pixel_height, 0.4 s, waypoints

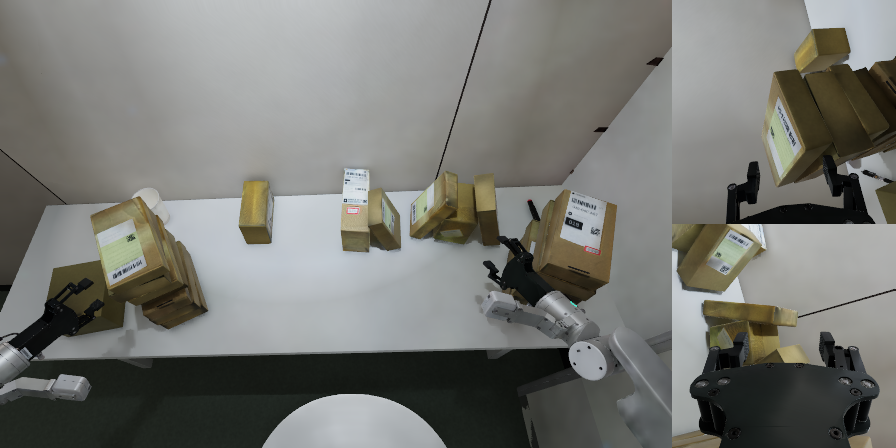R 307 736 343, -37 33 87, 26 -86 43, 60. L -510 688 246, 43 34 84, -15 94 -30, 60. Camera 1030, -4 87 50, 100 4 0

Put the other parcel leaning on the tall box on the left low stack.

R432241204487541527499 L089297342500500500501
